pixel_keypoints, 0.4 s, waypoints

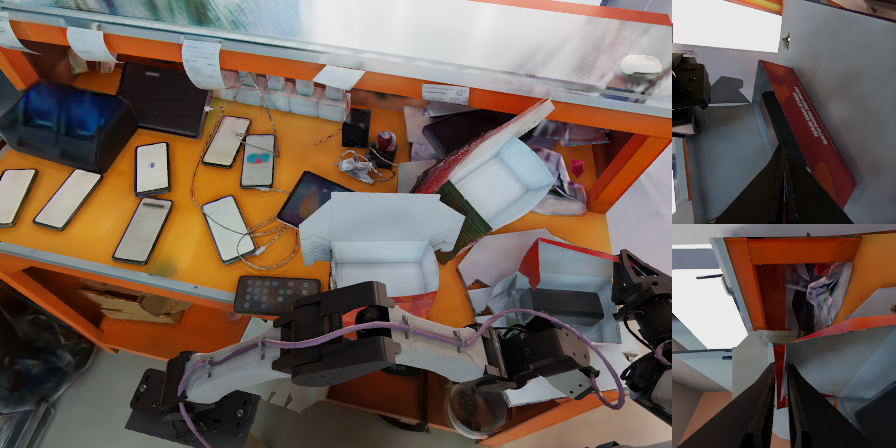R 484 59 718, -11 -81 58, -3 59 81, 11. L 387 187 754, 71 -14 69, -40 73 56, 0. Camera 812, 0 -56 -83

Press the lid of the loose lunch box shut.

R824640509789535512781548506 L687694508708667512716658512
